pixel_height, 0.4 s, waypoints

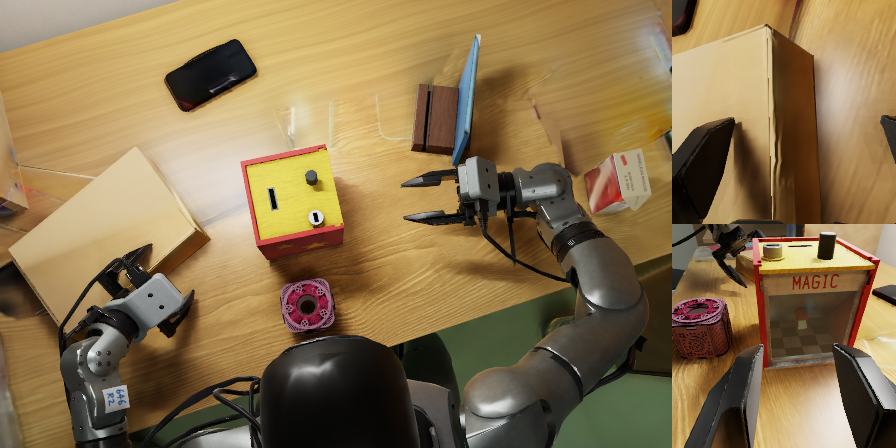R 99 830 192, -99 13 -8, -8 1 100, 36. L -234 896 105, 35 64 68, 59 41 -69, 82. Camera 942, 0 98 19, 100 0 0

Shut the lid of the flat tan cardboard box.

R412201112500500499501 L161277068
